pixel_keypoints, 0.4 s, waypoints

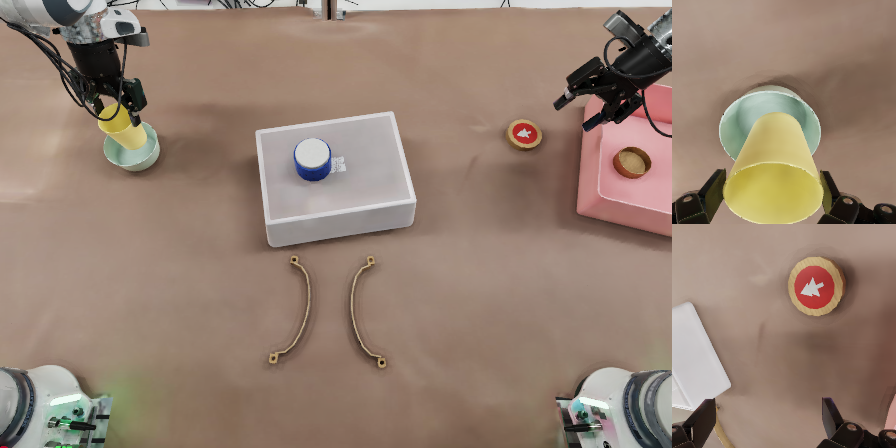R 459 -205 831, -54 51 67, 84 35 41, 84. L -455 -218 891, -7 68 73, 97 23 -12, 74. Camera 867, 0 -37 -93

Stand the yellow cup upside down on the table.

R717264515644298465668347499 L273266418329337429312335447
